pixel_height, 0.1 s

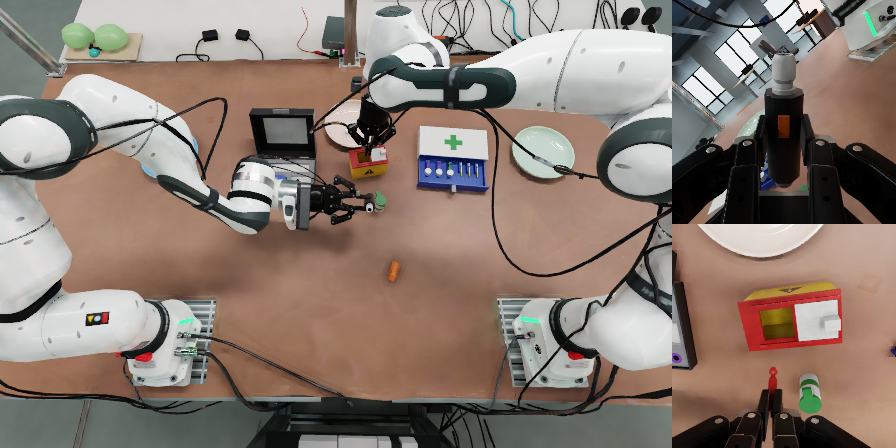R 71 766 483, -7 96 -26, 100 8 1, 8. L 58 759 320, 99 0 -11, -9 64 -76, 29. Camera 940, -3 95 32, 100 3 0

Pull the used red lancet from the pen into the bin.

R365150147500502491493 L365203180500500500472
